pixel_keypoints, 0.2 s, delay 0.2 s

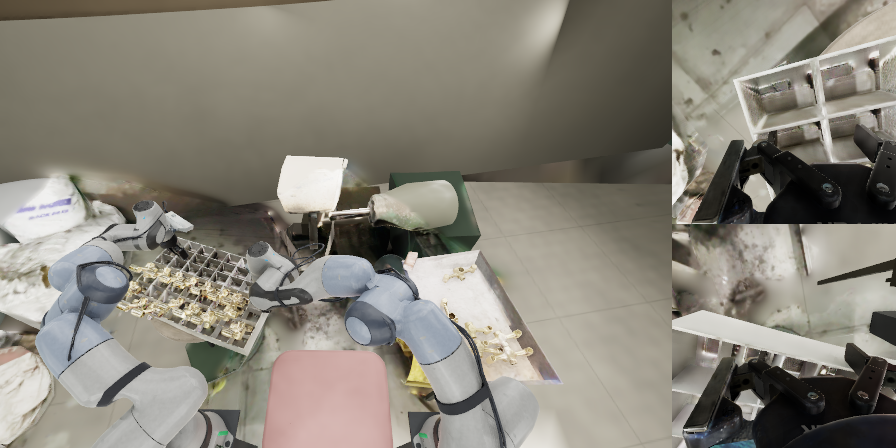R -262 311 1210, -4 67 74, -4 74 -67, 88. L -708 144 1347, -4 61 79, 85 44 -29, 87. Camera 1672, 1 -64 -77

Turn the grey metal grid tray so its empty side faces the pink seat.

R426596475434604476424640472 L337517507354547510341530508
